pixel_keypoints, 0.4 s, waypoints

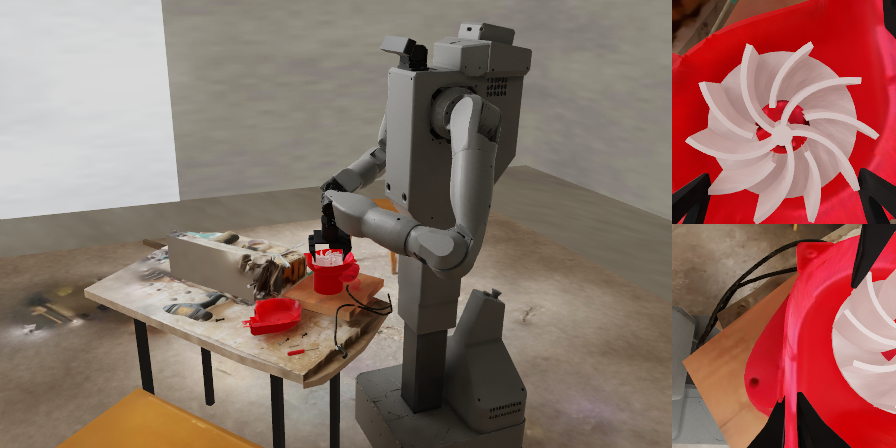R 32 87 2057, 23 92 -33, -93 11 -34, 7. L -22 110 1955, -4 80 59, 99 -2 10, 88. Camera 949, 0 -94 -34

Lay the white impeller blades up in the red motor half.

R501490500512537499507539501 L495511502509553502479554503
